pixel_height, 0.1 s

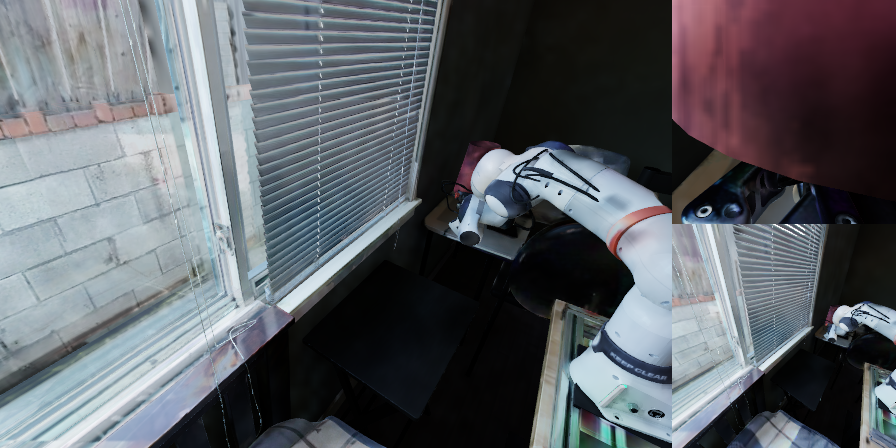R 629 645 1268, 39 3 92, 92 -2 -39, 21. Camera 781, 2 52 85, 100 -4 0

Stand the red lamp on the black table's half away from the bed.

R472199168506499500479
